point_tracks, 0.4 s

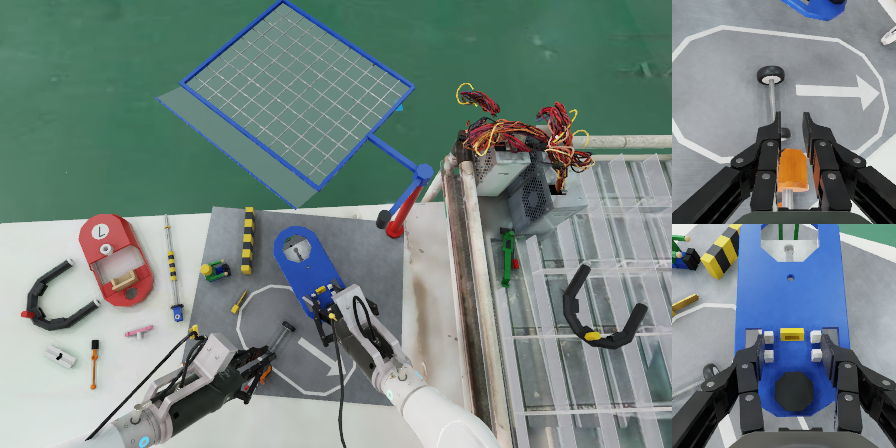R -22 147 829, -46 -36 81, 85 -44 28, 46. L -137 258 804, 55 -15 82, 76 49 -43, 18. Camera 918, 4 -34 -94
0: (354.4, 329.7, 0.732)
1: (311.3, 303.9, 0.820)
2: (339.1, 288.0, 0.838)
10: (218.9, 382.8, 0.706)
11: (273.4, 360.5, 0.796)
12: (260.4, 348.6, 0.812)

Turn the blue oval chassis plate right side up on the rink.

0: (358.2, 338.5, 0.713)
1: (318.3, 305.5, 0.799)
2: (326.9, 301.3, 0.808)
10: (205.0, 394.8, 0.669)
11: (271.0, 375.6, 0.744)
12: (255.6, 356.0, 0.769)
